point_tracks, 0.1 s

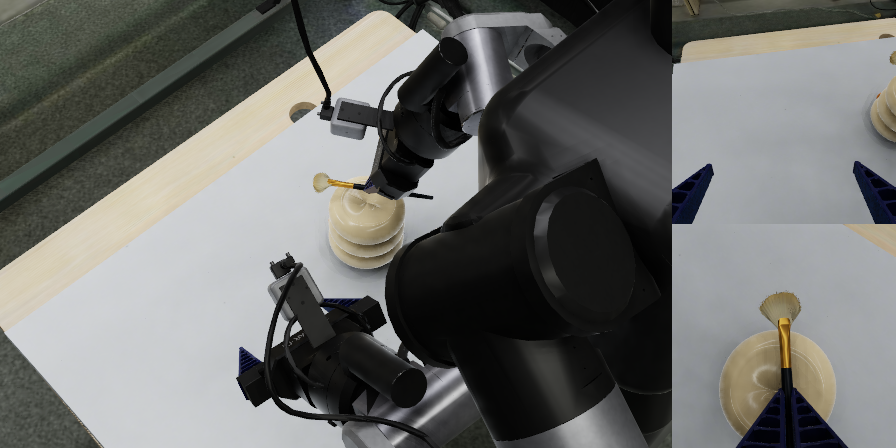R 44 -51 1299, -46 39 80, 20 -83 52, 7. L -58 115 1102, -46 -25 85, 82 -49 30, 103. Camera 1203, 0 -53 -85
0: (416.9, 144.4, 1.203)
1: (367.2, 193.9, 1.292)
2: (370.9, 177.2, 1.306)
10: (333.3, 366.8, 0.999)
11: (329.7, 298.9, 1.120)
12: (237.4, 356.4, 1.083)

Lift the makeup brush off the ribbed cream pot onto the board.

0: (446.6, 128.2, 1.192)
1: (395.1, 181.4, 1.279)
2: (395.8, 168.8, 1.290)
